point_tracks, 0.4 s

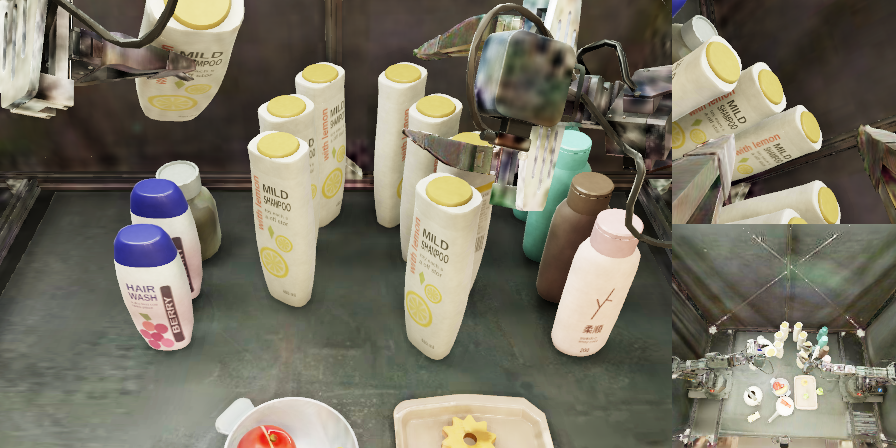R 67 -100 509, -79 -18 59, 14 -98 -12, 52. L -109 -134 448, 73 7 68, -2 -99 13, 39. Camera 577, -1 -75 -66
0: (575.6, 107.3, 0.438)
1: (415.0, 141.9, 0.513)
2: (429.0, 49.1, 0.505)
10: (-11.9, -30.0, 0.366)
11: (178.9, -11.3, 0.452)
12: (177.7, 70.5, 0.444)

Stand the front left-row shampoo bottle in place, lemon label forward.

0: (518.2, 51.7, 0.452)
1: (383.8, 115.0, 0.537)
2: (403.3, 35.4, 0.548)
10: (-7.3, -36.0, 0.385)
11: (187.8, 32.5, 0.444)
12: (183.4, 55.5, 0.436)
